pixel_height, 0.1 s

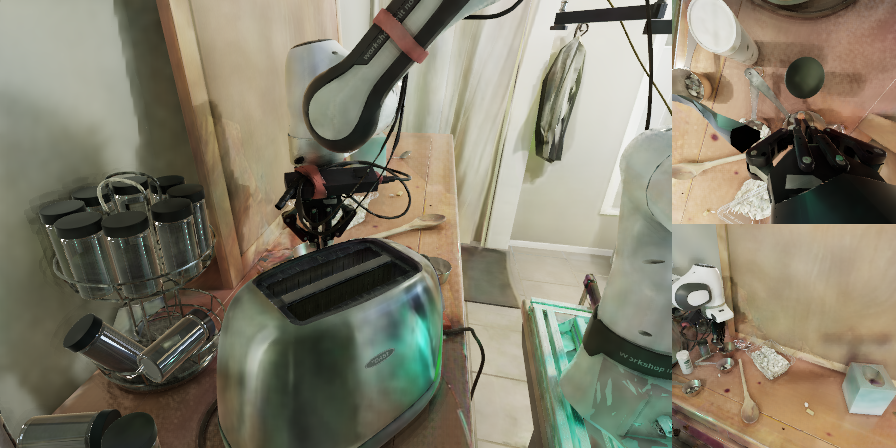R -32 354 626, 1 100 -1, -98 1 -22, 9. Camera 405, -1 43 90, 100 2 0

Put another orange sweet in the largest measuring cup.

R316254042501505501491
